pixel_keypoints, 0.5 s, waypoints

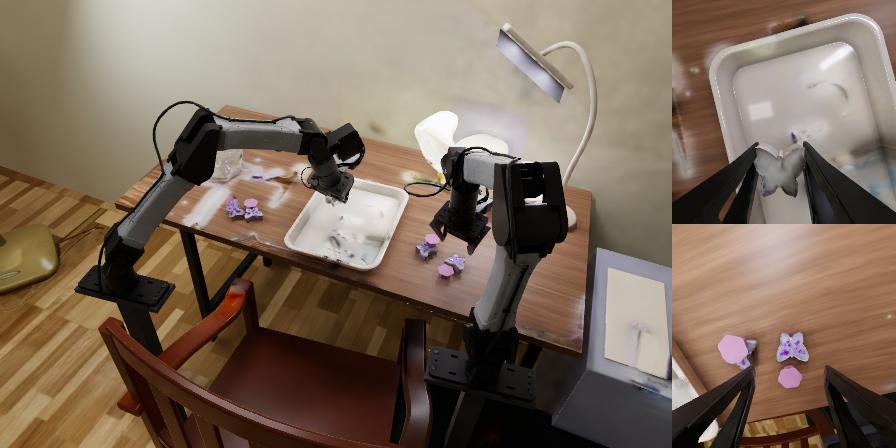R 282 43 1161, 10 65 75, 78 42 -47, 70. L 2 -74 1295, 20 42 88, 83 40 -39, 46. Camera 872, 2 -75 -66

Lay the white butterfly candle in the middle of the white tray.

R625476500605516499637540501 L508426493528466495510453493
